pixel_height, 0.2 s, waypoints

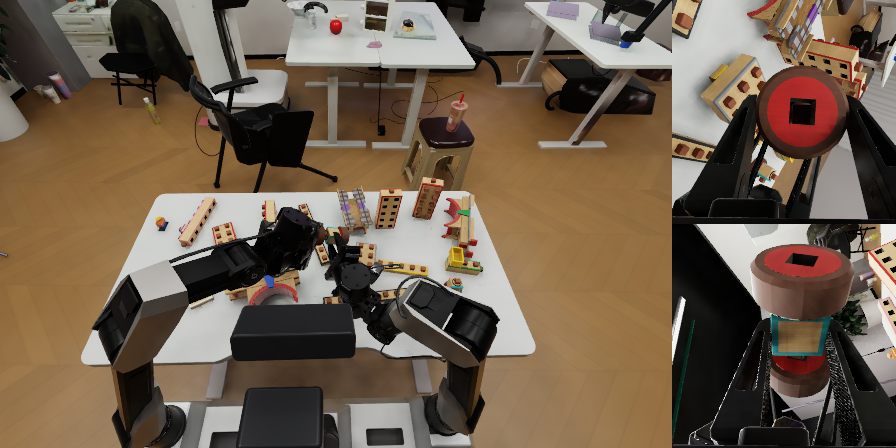R 1 612 438, -28 6 96, -39 90 -17, 31. L -41 596 442, 34 57 75, 28 -82 49, 51. Camera 804, 1 78 63, 100 -1 0

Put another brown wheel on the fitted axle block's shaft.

R334241192500500500469 L318235208500500500459
